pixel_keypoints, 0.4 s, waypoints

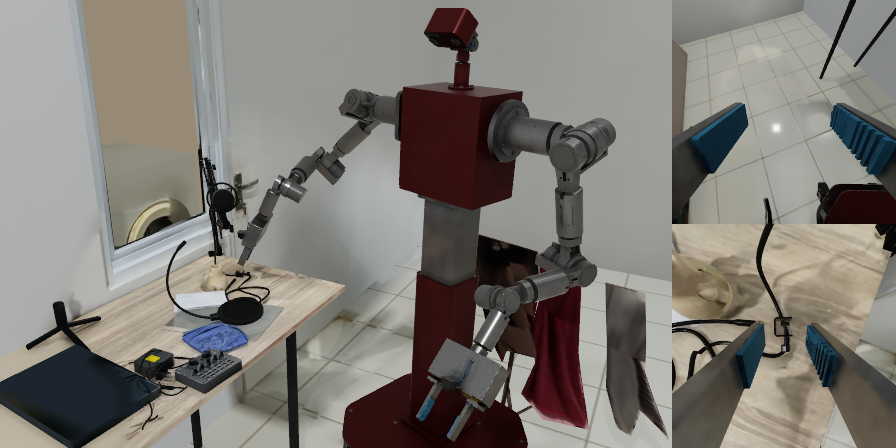R -308 116 1985, -42 82 38, 15 -35 93, 38. L 210 411 1218, -54 81 -20, -62 -23 75, 74. Base. Camera 855, 0 -94 -34

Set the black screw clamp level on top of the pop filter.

R418525510403573511407563506 L630722500
